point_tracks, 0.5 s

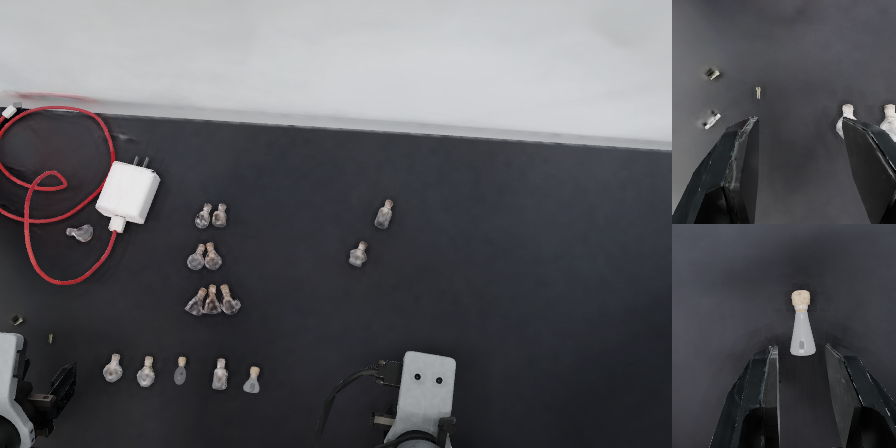R 81 199 719, 8 -11 99, 99 14 -6, 25. L -290 145 683, 5 -36 93, 100 6 -3, 45. Camera 763, 0 -29 -96
0: (417.7, 464.3, 0.600)
1: (391.5, 408.9, 0.720)
2: (434.3, 415.8, 0.718)
10: (-17.6, 448.9, 0.572)
11: (78.3, 371.0, 0.682)
12: (14.9, 366.5, 0.685)

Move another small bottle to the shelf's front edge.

0: (415.2, 466.6, 0.599)
1: (388.1, 412.2, 0.719)
2: (431.5, 418.8, 0.717)
10: (-17.5, 449.1, 0.572)
11: (78.7, 371.0, 0.682)
12: (14.6, 366.4, 0.685)
